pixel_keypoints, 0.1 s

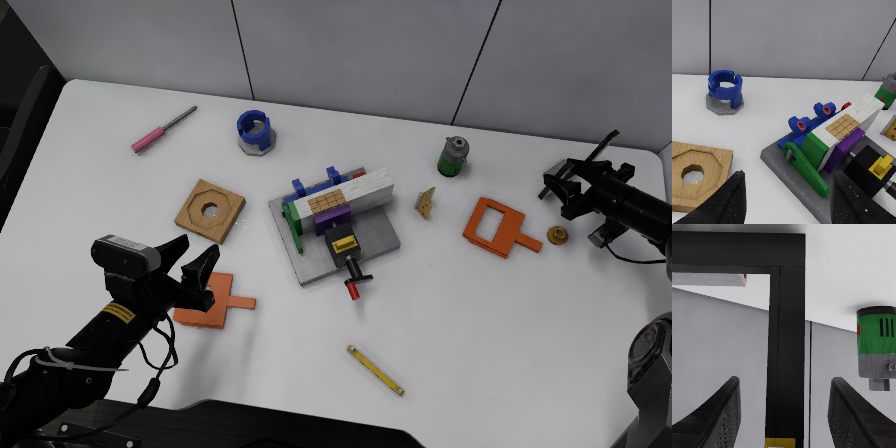R 390 -85 882, -49 -47 73, -83 52 -21, 45. L -189 35 695, 42 -58 70, 91 26 -33, 44. Camera 870, 0 -38 -92

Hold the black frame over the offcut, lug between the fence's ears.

R788471501729422495721431506 L300630500380547501344530499
